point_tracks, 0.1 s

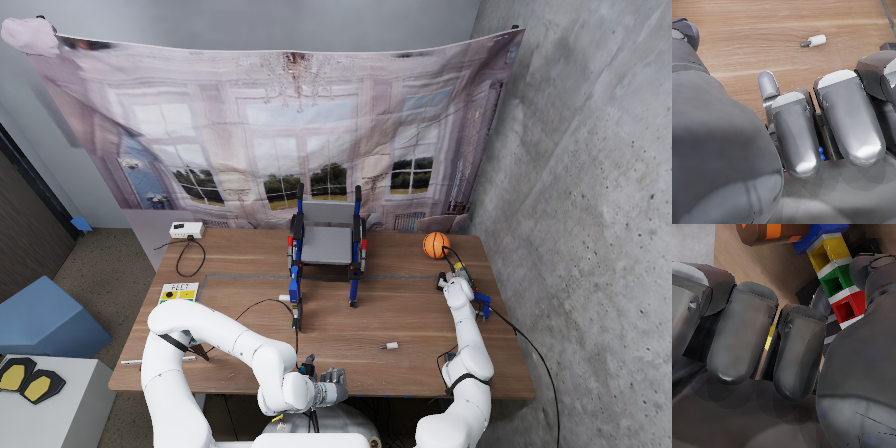R 514 277 1426, 52 63 58, -31 77 -55, 15, tips -51 -144 232, -49 -167 232, -25 -138 135, -4 -141 131, 14 -147 123. L -36 388 959, 8 -49 87, 75 60 27, 55, tips -67 130 222, -66 198 223, -30 148 124, -9 149 120, 11 155 112. Camera 1244, 3 -67 -74
0: (450.1, 274.9, 1.356)
1: (459.8, 286.8, 1.435)
2: (458.8, 294.2, 1.416)
3: (-0.051, -0.144, 0.232)
4: (-0.049, -0.167, 0.232)
5: (-0.025, -0.138, 0.135)
6: (-0.004, -0.141, 0.131)
7: (0.014, -0.147, 0.123)
10: (317.6, 402.5, 0.855)
11: (333.2, 368.7, 0.969)
12: (312.8, 355.5, 0.949)
13: (-0.067, 0.130, 0.222)
14: (-0.066, 0.198, 0.223)
15: (-0.030, 0.148, 0.124)
16: (-0.009, 0.149, 0.120)
17: (0.011, 0.155, 0.112)

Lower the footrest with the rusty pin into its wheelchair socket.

0: (450.3, 274.4, 1.355)
1: (459.8, 287.8, 1.430)
2: (459.2, 292.0, 1.419)
10: (317.7, 402.6, 0.854)
11: (333.6, 369.0, 0.969)
12: (312.5, 355.3, 0.948)
